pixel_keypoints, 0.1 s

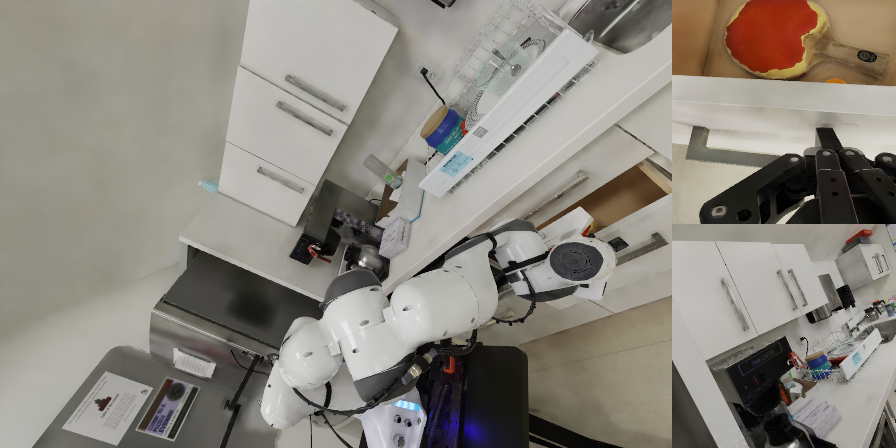R 680 80 700, 75 4 66, 54 -61 -58, 0. Camera 512, -89 -43 -16

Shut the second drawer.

R739528577743528565752522566
